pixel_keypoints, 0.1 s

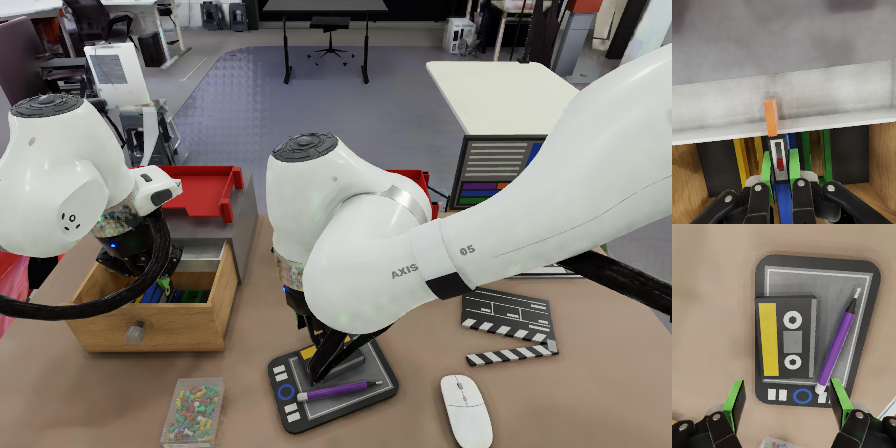R -33 187 615, 0 78 63, 45 56 -70, 79. L -309 99 681, 0 67 75, 100 0 0, 16. Camera 598, 0 -78 -62

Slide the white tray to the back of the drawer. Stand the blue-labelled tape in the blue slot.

R476602500465642503494720497 L297527509329591509318591509
